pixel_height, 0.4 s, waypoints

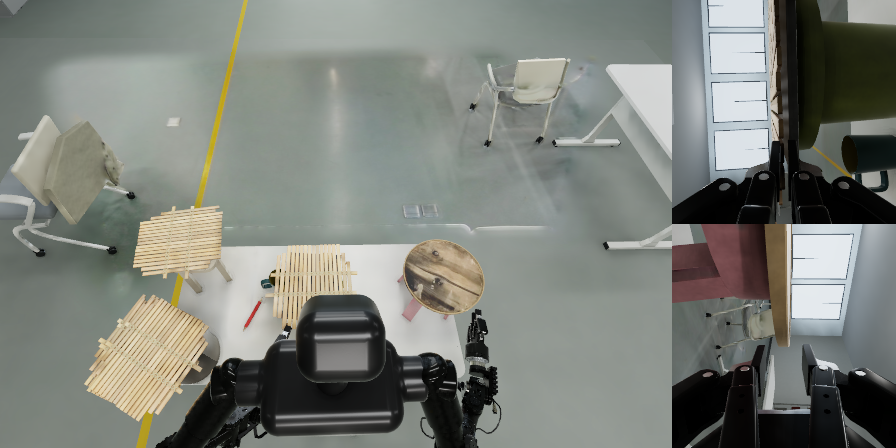R 524 1180 347, 23 5 97, 1 -100 5, 31. L -148 1166 286, 31 11 94, -4 99 -10, 8. Camera 1431, 1 85 52, 100 -2 0

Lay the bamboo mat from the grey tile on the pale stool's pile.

R477314251500500500501 L287328289504500499492
